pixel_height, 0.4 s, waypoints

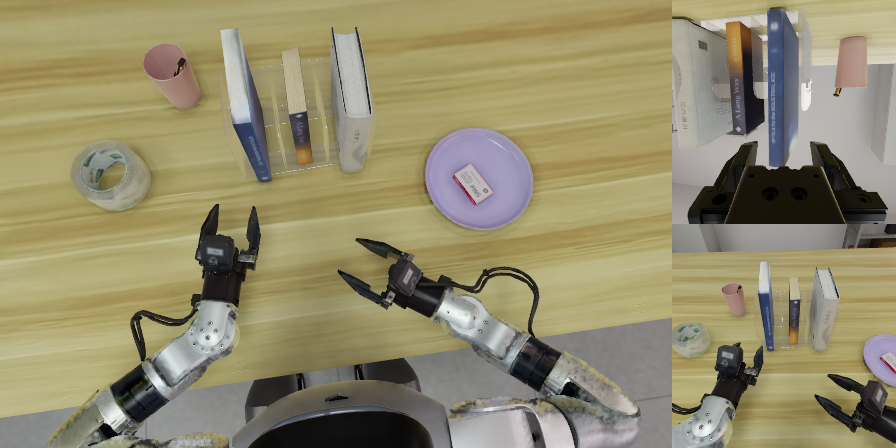R 32 627 109, -87 10 48, -49 0 -87, 49. L -140 604 171, 6 14 99, -100 0 7, 49. Camera 764, 1 97 25, 100 -1 0

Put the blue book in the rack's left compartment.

R354259137500500500502 L235212172504503498501
